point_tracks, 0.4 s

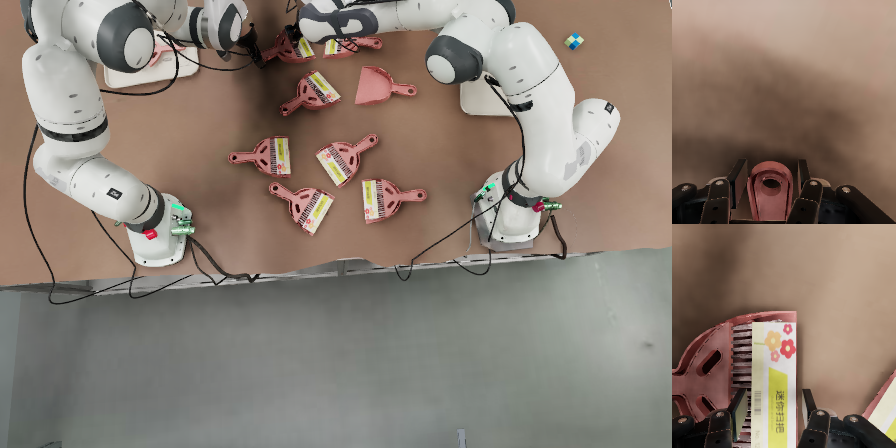R -108 -607 1296, -21 13 97, 89 -39 24, 51. L -256 -548 1296, 14 16 98, -43 -88 20, 48. Camera 1161, -1 -22 -98
0: (308.5, 18.1, 1.179)
1: (293.7, 44.3, 1.287)
2: (313.2, 38.3, 1.304)
10: (245.7, 36.4, 1.179)
11: (255.0, 50.9, 1.303)
12: (262.9, 67.2, 1.289)

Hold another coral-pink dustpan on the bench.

0: (308.1, 20.1, 1.190)
1: (293.4, 45.7, 1.298)
2: (312.7, 39.8, 1.315)
10: (245.7, 36.5, 1.179)
11: (257.7, 56.9, 1.298)
12: (260.1, 61.6, 1.294)
